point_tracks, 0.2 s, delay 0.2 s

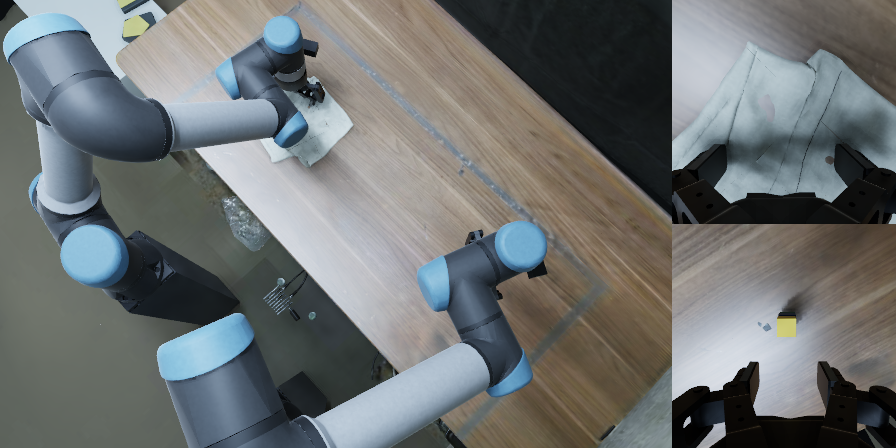R 280 95 1088, 0 22 98, 23 95 -22, 46. L -104 -317 1366, 1 23 97, 96 27 -7, 85. Camera 1270, 0 -22 -97
0: (491.4, 262.1, 0.970)
1: (470.3, 255.4, 1.095)
2: (479.6, 287.1, 1.080)
10: (290.7, 75.0, 1.249)
11: (314.8, 103.8, 1.362)
12: (275.2, 93.2, 1.369)

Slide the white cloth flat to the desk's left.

0: (491.2, 261.9, 0.970)
1: (470.3, 255.2, 1.094)
2: (479.6, 286.9, 1.080)
10: (286.4, 45.9, 1.268)
11: (310.4, 76.8, 1.381)
12: (271.4, 66.5, 1.388)
